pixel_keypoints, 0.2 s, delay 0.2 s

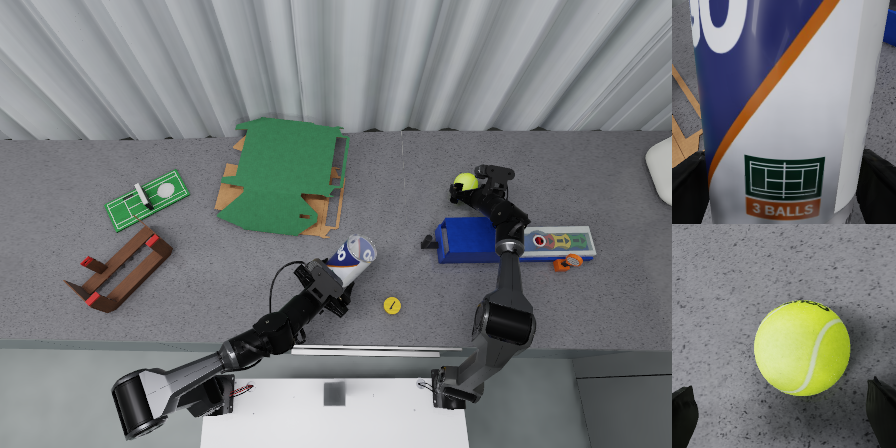R 367 -89 1099, -10 -32 94, 97 16 16, 92. L 2 119 933, 49 -40 77, 73 68 -11, 74. Camera 1056, 0 -38 -92

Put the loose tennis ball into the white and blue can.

R658469490620447493655455489 L473618500509587503492564498
